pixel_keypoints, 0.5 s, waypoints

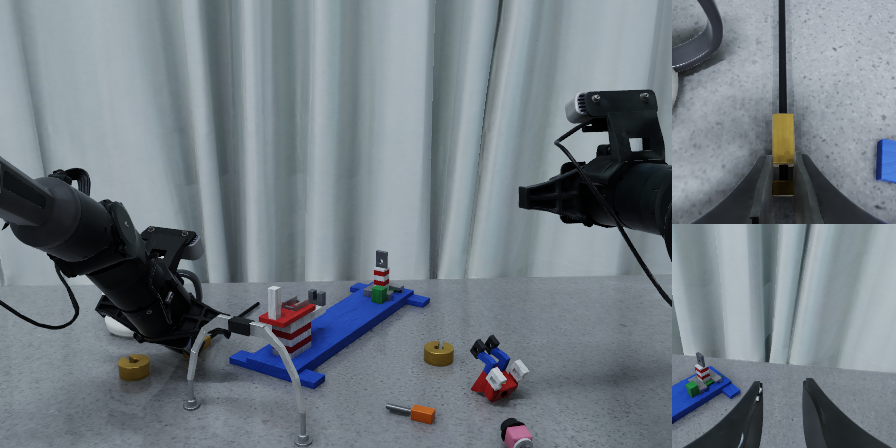R 238 -39 728, -16 -12 98, 99 -7 15, 20. L -169 138 823, 23 57 79, 93 10 -34, 12. Camera 369, 0 -96 -27

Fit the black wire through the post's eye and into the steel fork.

R797458500715445501747442500 L303604494356681498341677493
